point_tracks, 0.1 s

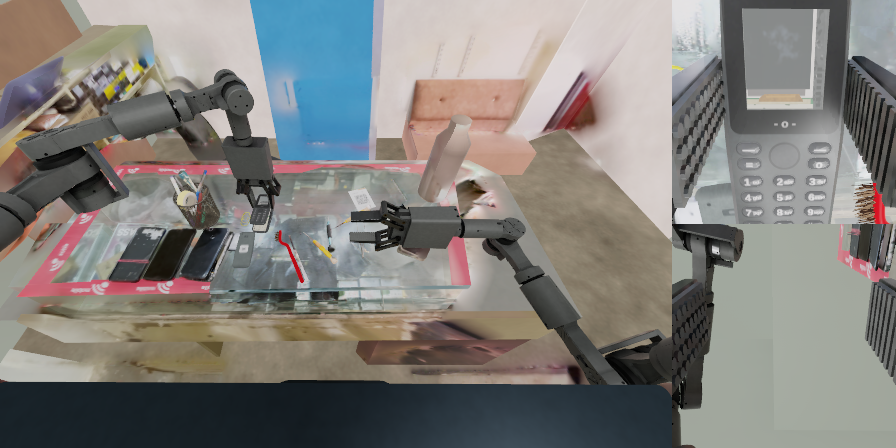R 39 7 562, -100 -1 0, -1 62 78, 58. L -205 -60 764, -1 63 78, 100 5 -3, 44. Base. Head 0 52. Camera 605, 0 -63 -78
0: (413.2, 228.1, 0.562)
1: (356.2, 215.3, 0.531)
2: (353.9, 238.6, 0.592)
10: (252.8, 168.8, 0.671)
11: (274.0, 203.0, 0.763)
12: (251.4, 201.9, 0.765)
base: (0.000, 0.000, 0.000)
head: (0.000, 0.899)

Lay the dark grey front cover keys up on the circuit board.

0: (413.1, 228.1, 0.562)
1: (356.2, 215.2, 0.531)
2: (353.8, 238.8, 0.593)
10: (252.9, 169.5, 0.672)
11: (273.4, 203.6, 0.765)
12: (252.1, 202.6, 0.767)
